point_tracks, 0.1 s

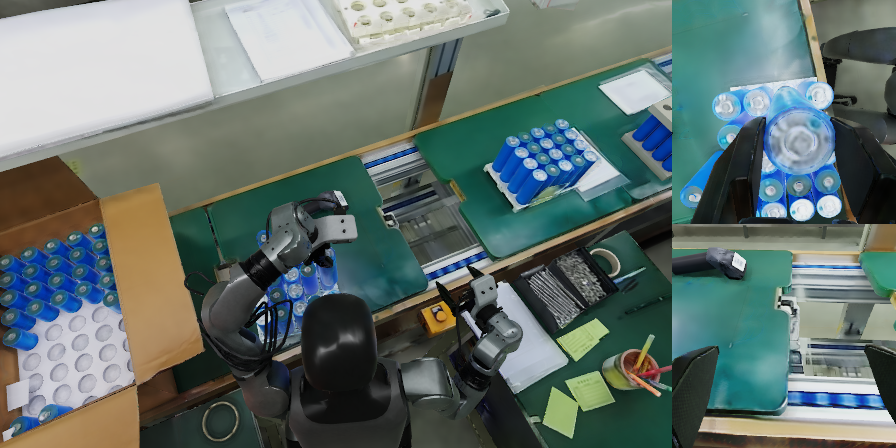R 279 125 956, -43 -62 66, 90 -38 23, 82. L -16 64 829, 37 42 83, 12 87 -48, 37. Camera 1059, -1 -48 -88
0: (489.6, 316.5, 0.877)
1: (436.7, 286.3, 0.944)
2: (472.6, 268.6, 0.968)
10: (302.1, 232.0, 0.729)
11: (329.5, 268.5, 0.815)
12: (326.5, 242.9, 0.843)

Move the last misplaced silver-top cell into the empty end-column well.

10: (302.5, 231.9, 0.729)
11: (329.2, 264.8, 0.819)
12: (327.0, 246.2, 0.839)
